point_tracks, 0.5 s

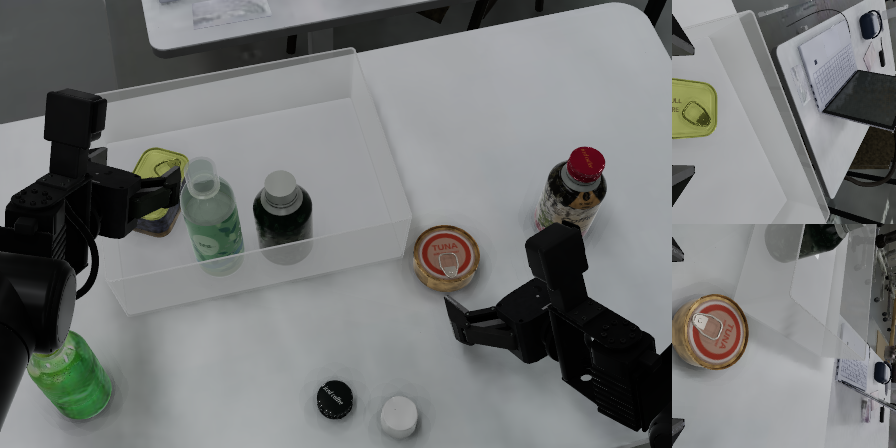R 162 57 922, -46 -37 81, 84 -47 27, 105. L -218 -62 926, 23 -37 90, 96 25 -15, 81. Camera 867, 0 -52 -85
0: (556.4, 326.4, 0.825)
1: (436.8, 303.8, 0.905)
2: (526.9, 248.9, 0.939)
10: (84.8, 206.0, 0.818)
11: (181.7, 179.4, 0.919)
12: (97.9, 157.6, 0.933)

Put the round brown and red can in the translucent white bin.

0: (544.3, 323.3, 0.833)
1: (426.3, 301.3, 0.912)
2: (515.9, 246.7, 0.947)
10: (80.6, 207.6, 0.810)
11: (179.1, 180.7, 0.911)
12: (93.9, 158.7, 0.926)
